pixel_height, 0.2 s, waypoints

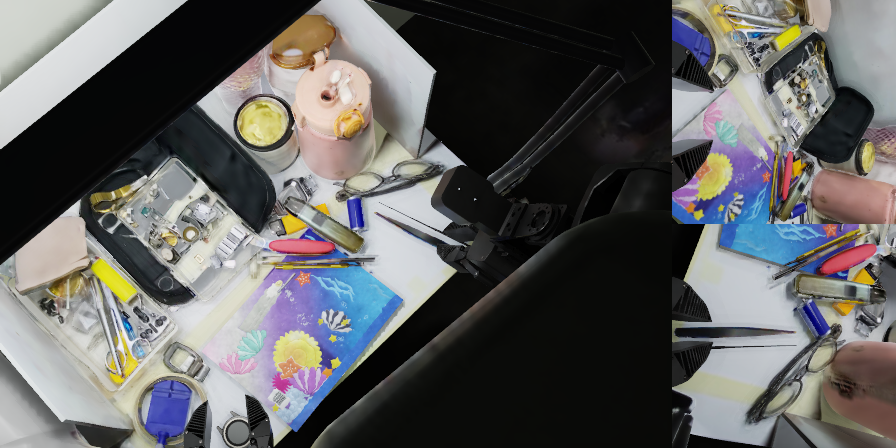R 146 965 211, -38 91 19, 45 0 89, 16. L -121 912 5, -12 62 78, 99 0 15, 41. Camera 1007, 0 97 24, 100 0 0

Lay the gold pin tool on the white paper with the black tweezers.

R419247051501484500499 L229411095500500500501
